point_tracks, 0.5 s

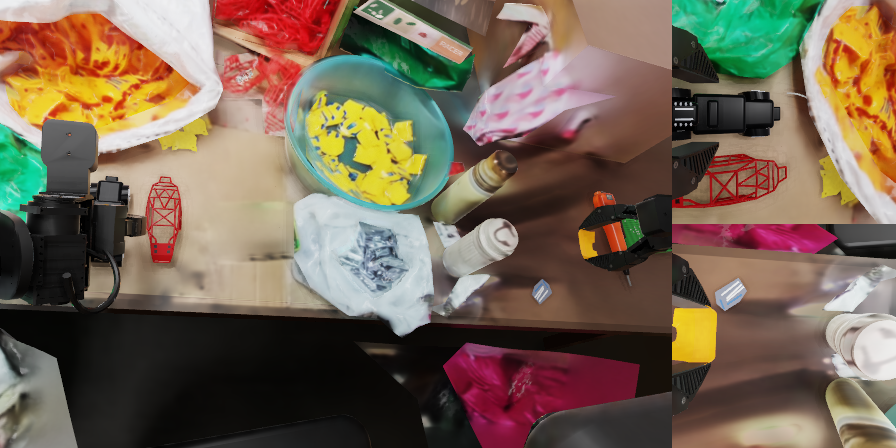R 453 34 835, -35 26 90, -6 -97 25, 52. L -327 -3 660, -34 -5 94, 94 6 34, 57. Camera 727, 33 -41 -85
0: (656.8, 226.0, 0.727)
1: (595.5, 263.2, 0.826)
2: (587.5, 223.7, 0.844)
10: (89.8, 226.5, 0.547)
11: (132.3, 223.6, 0.673)
12: (71.5, 220.3, 0.646)

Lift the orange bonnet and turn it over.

0: (664.5, 219.6, 0.684)
1: (587.3, 240.9, 0.784)
2: (584.8, 223.0, 0.789)
10: (90.0, 226.4, 0.547)
11: (132.9, 223.6, 0.673)
12: (71.0, 220.3, 0.646)
